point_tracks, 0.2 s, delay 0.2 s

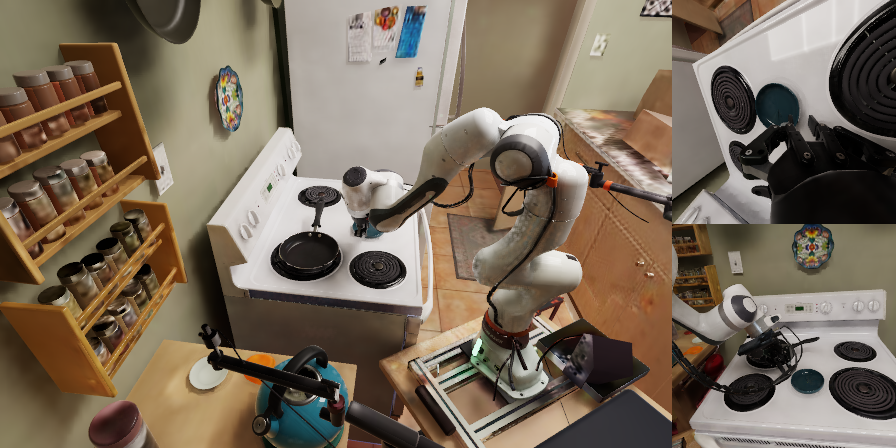R 105 21 1337, 15 46 88, -27 87 -41, 32. Camera 847, 0 -82 -58
0: (362.1, 213.8, 1.232)
1: (366.8, 223.5, 1.347)
2: (363.4, 236.2, 1.326)

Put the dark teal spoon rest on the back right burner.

0: (363.2, 219.1, 1.272)
1: (367.2, 229.4, 1.387)
2: (363.8, 241.5, 1.364)
